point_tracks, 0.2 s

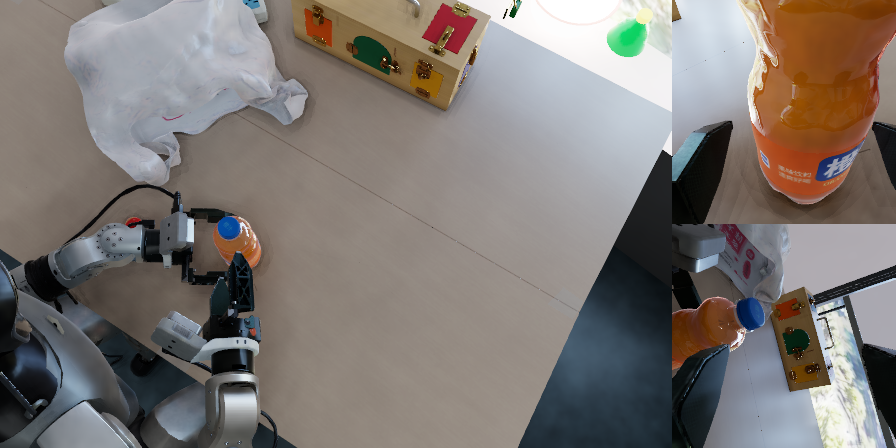R -132 62 786, -11 -88 46, 42 -46 -78, 75. L -153 34 957, 97 2 24, 6 95 -31, 82. Camera 971, 0 -30 -95
0: (233.0, 369.1, 0.731)
1: (219.0, 288.3, 0.823)
2: (241.2, 257.9, 0.749)
10: (152.4, 245.9, 0.929)
11: (235.0, 279.6, 0.942)
12: (234.5, 214.8, 0.973)

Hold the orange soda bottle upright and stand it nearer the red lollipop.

0: (230.0, 369.1, 0.703)
1: (233.5, 282.7, 0.796)
2: (220.9, 254.6, 0.716)
10: (154.6, 246.2, 0.928)
11: (237.1, 266.6, 0.947)
12: (236.8, 227.8, 0.966)
